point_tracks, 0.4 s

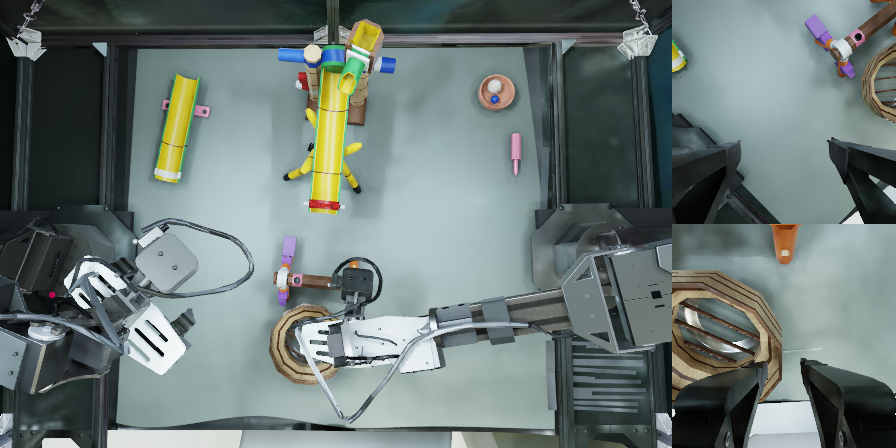R 20 214 756, -2 30 96, 100 9 -1, 25. L -224 95 589, 12 -8 99, 73 68 -3, 60. Camera 854, 0 -7 -100
0: (351.3, 348.4, 0.641)
1: (334.4, 349.1, 0.756)
2: (360.8, 351.7, 0.755)
10: (109.8, 323.8, 0.470)
11: (188.2, 317.3, 0.587)
12: (144.5, 275.4, 0.590)

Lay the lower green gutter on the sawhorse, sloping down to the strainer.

0: (355.1, 347.2, 0.605)
1: (335.4, 348.3, 0.719)
2: (363.5, 351.1, 0.720)
10: (157.9, 277.2, 0.481)
11: (212.5, 280.5, 0.604)
12: (164.3, 243.9, 0.598)
